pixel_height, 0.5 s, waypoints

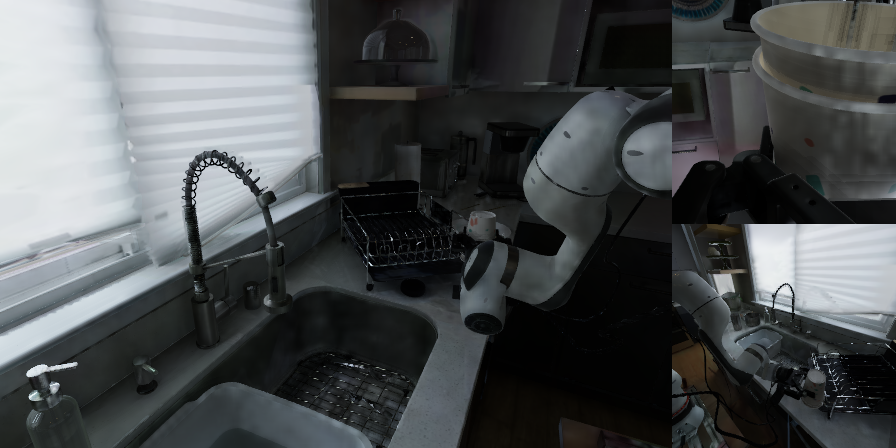R 379 386 942, 30 -18 94, -95 1 30, 74. Camera 566, 0 36 93, 100 1 0

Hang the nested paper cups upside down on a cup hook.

R481231180500500500514
